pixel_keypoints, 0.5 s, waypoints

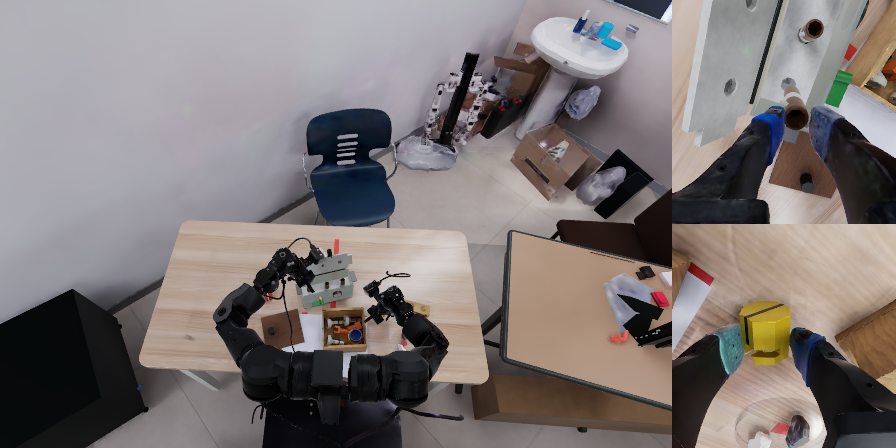R 157 331 1337, -9 50 86, 81 -46 36, 29. L -92 182 1239, 28 38 88, 54 70 -47, 16. Camera 1321, 1 -54 -84

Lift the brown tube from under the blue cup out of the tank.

R556631481541635492544630485 L457554451473572460470564454
